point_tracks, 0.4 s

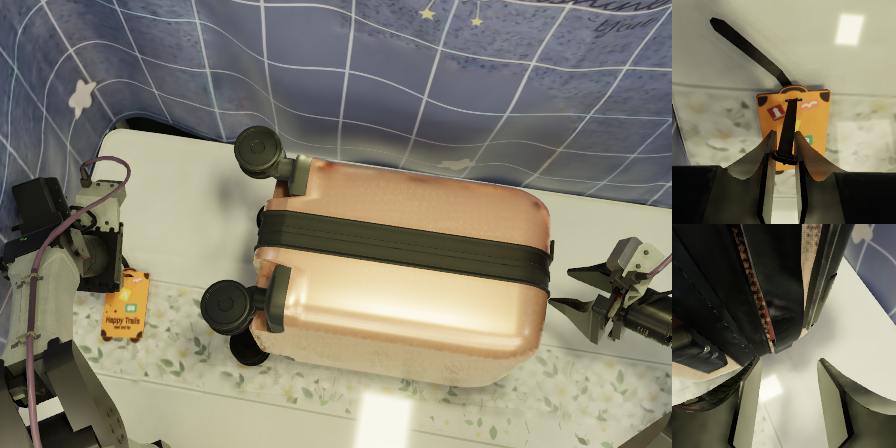R 309 86 928, -77 -39 51, 58 -76 30, 45. L -336 82 1048, 8 3 100, 99 8 -8, 14. Camera 1062, 0 -35 -94
0: (656.8, 329.7, 0.867)
1: (555.0, 307.3, 0.918)
2: (578.5, 268.9, 0.938)
10: (77.8, 282.8, 0.929)
11: (124.5, 279.1, 1.047)
12: (102.9, 277.2, 1.050)

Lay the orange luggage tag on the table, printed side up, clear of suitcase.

0: (658.5, 328.0, 0.866)
1: (556.6, 306.2, 0.919)
2: (580.2, 267.6, 0.938)
10: (80.0, 270.8, 0.937)
11: (119.3, 264.4, 1.056)
12: (106.5, 263.0, 1.057)
